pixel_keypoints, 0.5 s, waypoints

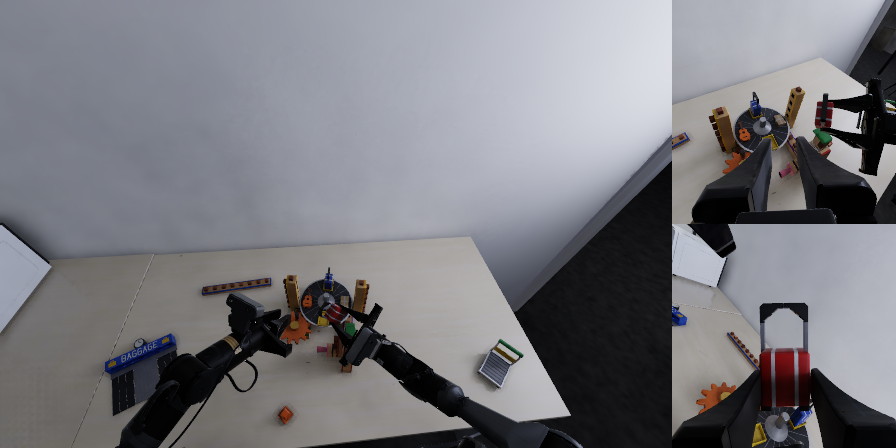R 9 237 723, -75 -44 49, 56 -82 11, 40. L -124 212 645, 52 -17 84, 85 26 -47, 22. Camera 971, 2 -69 -72

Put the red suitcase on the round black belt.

R534692507488663487498638486 L408700462461667458450653459
